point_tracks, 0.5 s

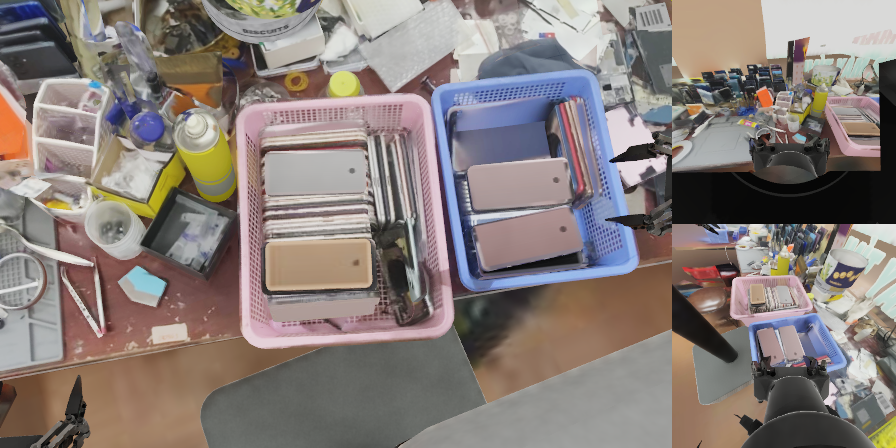R 356 -44 947, -56 8 82, 14 -97 19, 79. L -337 181 841, -6 -64 77, 100 -7 1, 89. Camera 1090, 0 -27 -96
0: (704.8, 178.0, 0.848)
1: (610.8, 227.5, 0.938)
2: (616.5, 153.3, 0.957)
10: (9.5, 478.1, 0.749)
11: (87.6, 379.6, 0.842)
12: (-8.9, 386.7, 0.840)

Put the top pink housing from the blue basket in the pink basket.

0: (684.3, 179.3, 0.857)
1: (610.9, 243.5, 0.948)
2: (598.1, 170.8, 0.971)
